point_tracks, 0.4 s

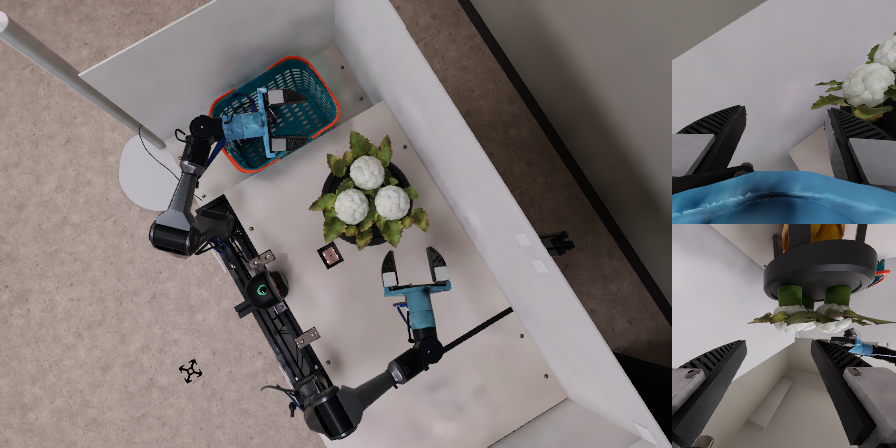R 189 75 1166, -9 -92 38, -100 9 -2, 86. L -81 -259 1132, 96 -18 23, 9 93 35, 77. Camera 1597, 0 -10 -99
0: (418.0, 300.1, 1.120)
1: (431.1, 251.8, 1.167)
2: (389.8, 255.6, 1.165)
10: (254.7, 125.1, 1.104)
11: (305.4, 138.6, 1.149)
12: (301.1, 98.7, 1.115)

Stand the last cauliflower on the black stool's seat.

0: (417.4, 302.4, 1.108)
1: (430.3, 252.9, 1.152)
2: (388.3, 257.5, 1.152)
10: (254.7, 125.0, 1.104)
11: (305.4, 138.7, 1.149)
12: (301.1, 98.8, 1.115)
